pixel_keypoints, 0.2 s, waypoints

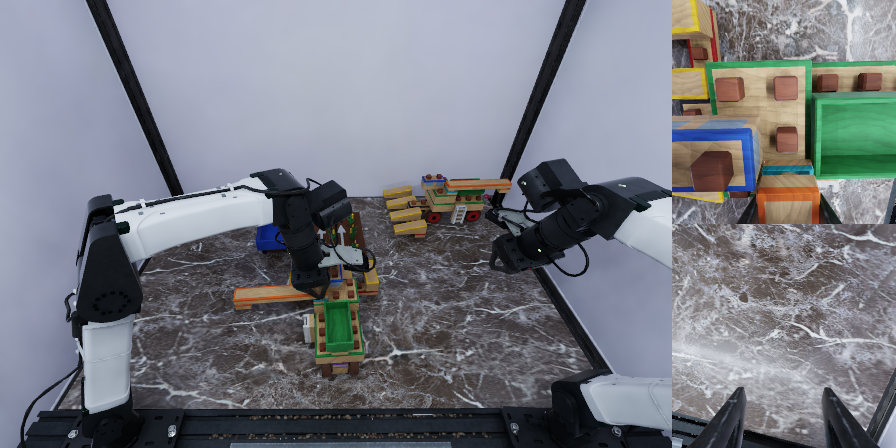R 336 77 615, -10 44 89, 96 -19 20, 43. L -34 132 629, 20 74 64, 7 64 -76, 31. Camera 660, -1 -76 -65

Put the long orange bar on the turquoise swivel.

R708522500652562499680552501 L468536500484602519483590481
